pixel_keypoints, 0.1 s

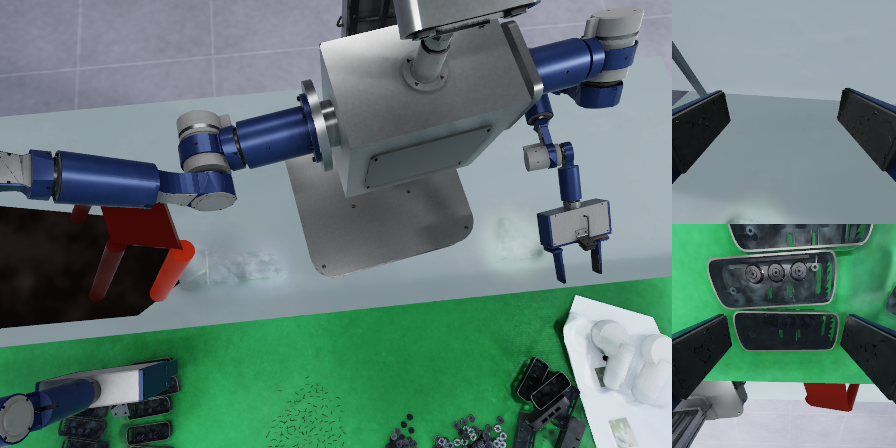R -353 276 702, 1 21 98, -99 12 -2, 86. L 611 121 940, 23 95 21, -97 25 -3, 86. Base. Camera 773, 0 -20 -98

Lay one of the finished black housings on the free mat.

R277739506343713505287724505 L736505500 B500500500
